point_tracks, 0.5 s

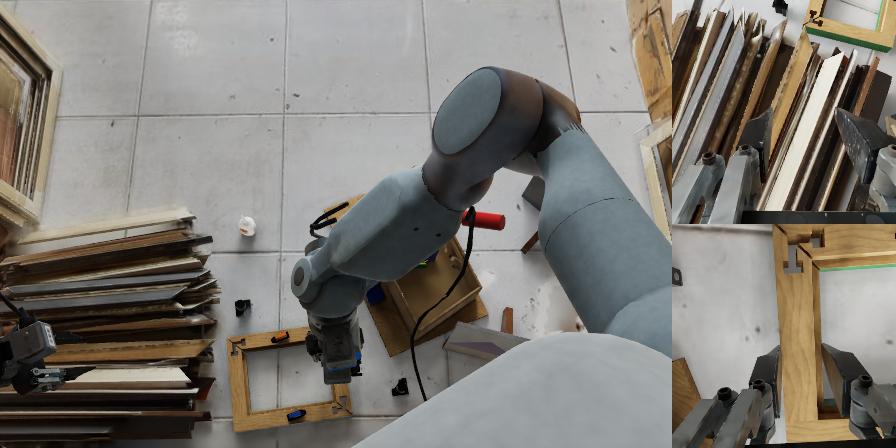R 1 244 1160, 3 55 83, -99 13 -5, 30. L -374 194 993, 52 9 85, 41 85 -34, 45. Camera 1190, 0 -37 -93
0: (334.7, 335.9, 1.060)
1: (350.9, 362.4, 1.161)
2: (322.5, 366.3, 1.159)
10: (9.4, 361.1, 0.891)
11: (90.9, 374.4, 0.982)
12: (78.7, 334.4, 1.004)

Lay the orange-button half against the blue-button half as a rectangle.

0: (333.7, 337.2, 1.059)
1: (341.7, 364.7, 1.160)
2: (330.3, 366.2, 1.159)
10: (9.3, 360.9, 0.891)
11: (90.9, 374.3, 0.982)
12: (78.7, 334.4, 1.004)
